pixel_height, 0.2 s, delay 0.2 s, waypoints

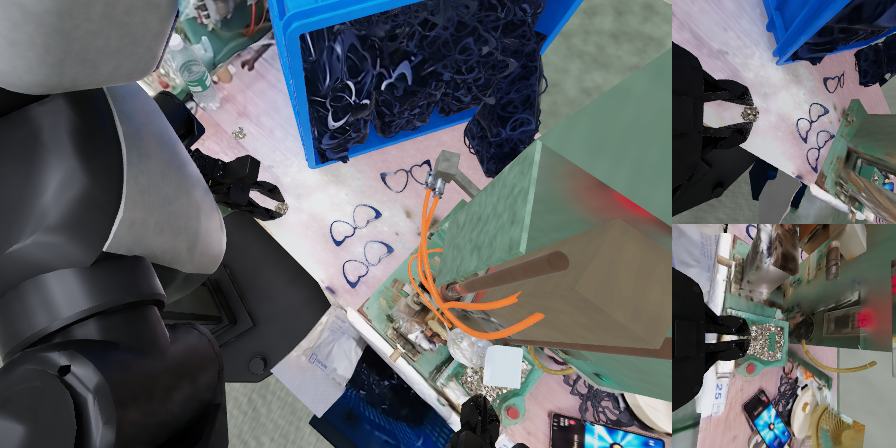R 274 738 -134, 42 74 53, 78 0 -62, 3. L -139 838 281, 61 79 -8, -11 -1 -99, 30. Camera 858, 0 96 27, 100 0 0

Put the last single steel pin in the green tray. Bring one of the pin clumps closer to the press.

R501371105501499499497 L282208012500500499470
